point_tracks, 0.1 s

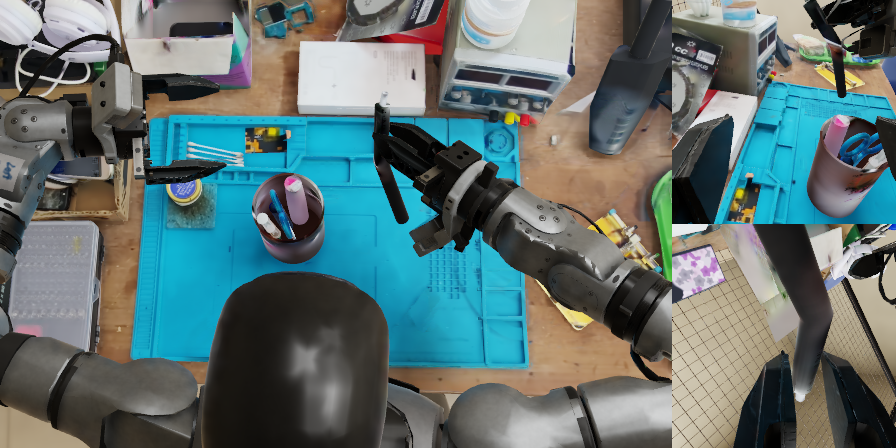R 52 -86 800, -72 -57 40, -67 43 -60, 17. L -124 -97 818, 98 -7 18, 12 94 -33, 80. Camera 955, 0 -26 -97
0: (487.9, 204.3, 0.753)
1: (401.6, 128.7, 0.811)
2: (377.3, 142.9, 0.789)
10: (86.7, 131.8, 0.796)
11: (215.5, 172.2, 0.801)
12: (208.1, 82.1, 0.834)

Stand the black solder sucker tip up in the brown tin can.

0: (456.0, 218.7, 0.738)
1: (359.9, 133.4, 0.767)
2: (347.8, 143.0, 0.755)
10: (86.8, 131.9, 0.796)
11: (215.6, 172.5, 0.801)
12: (208.3, 82.2, 0.834)
